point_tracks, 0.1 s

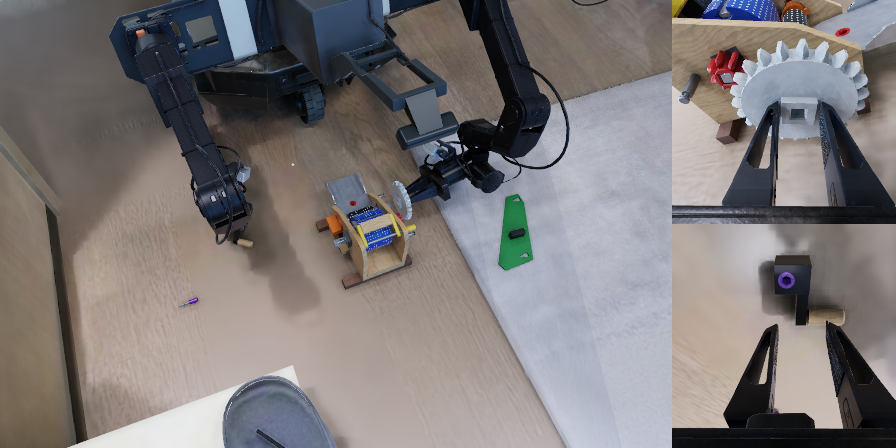R -236 -6 1237, 3 42 91, 96 25 -15, 34. L 172 -70 1263, -88 46 -9, -35 -52 78, 24. Camera 1129, 0 -52 -86
0: (222.4, 197.2, 1.128)
1: (223.3, 218.4, 1.241)
2: (244.9, 224.1, 1.233)
10: (452.3, 171.7, 1.275)
11: (404.4, 190.3, 1.280)
12: (412.9, 199.0, 1.246)

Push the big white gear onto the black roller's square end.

0: (222.4, 197.3, 1.128)
1: (223.2, 218.5, 1.241)
2: (244.9, 224.1, 1.233)
10: (448.6, 173.0, 1.270)
11: (401.8, 193.1, 1.272)
12: (407.9, 199.7, 1.248)
